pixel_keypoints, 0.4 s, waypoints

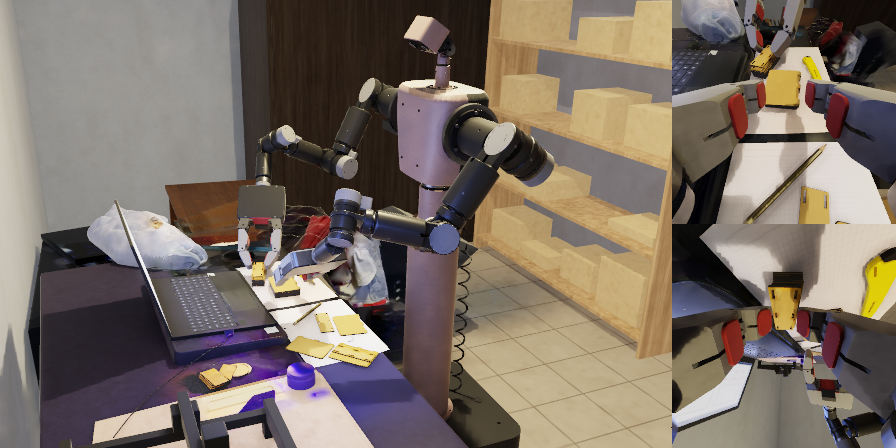R -232 125 2039, 0 91 -42, 100 0 -2, 32. L -122 149 1904, -32 28 90, 93 -9 36, 65. Camera 859, 0 -94 -34

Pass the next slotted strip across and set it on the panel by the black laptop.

R431501490421557490437557490 L469565501472576501440582500
